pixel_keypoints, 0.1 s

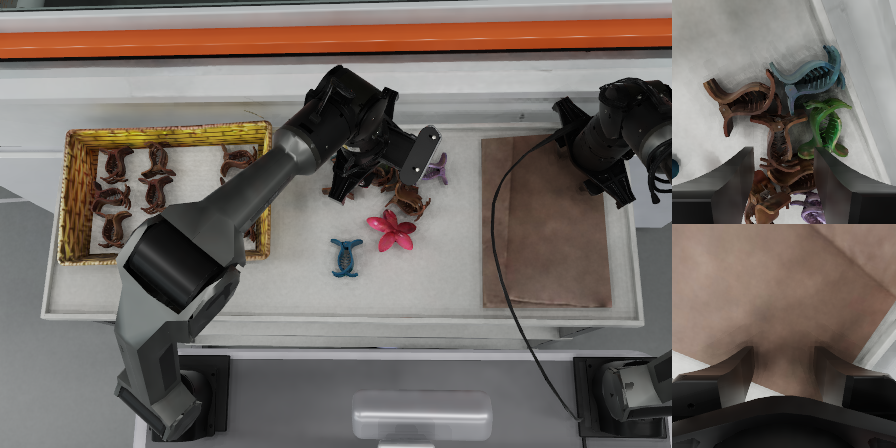R 346 -80 928, 7 21 97, -46 -86 22, 51. L 47 -88 911, 14 19 97, 46 -88 11, 43. Camera 846, -9 -25 -96

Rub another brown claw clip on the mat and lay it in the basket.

R768383500755457498729400500 L527367517543381516524443513
